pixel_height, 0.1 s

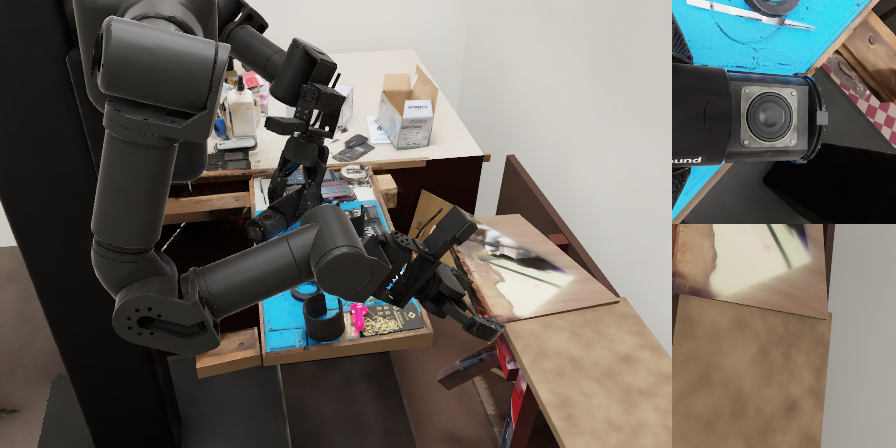R 258 740 750, 76 60 23, 29 -1 -96, 108. L -102 756 1057, -31 87 -39, -78 0 62, 65. Camera 836, 0 60 80, 100 0 0

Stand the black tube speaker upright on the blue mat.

L287212085497503494459
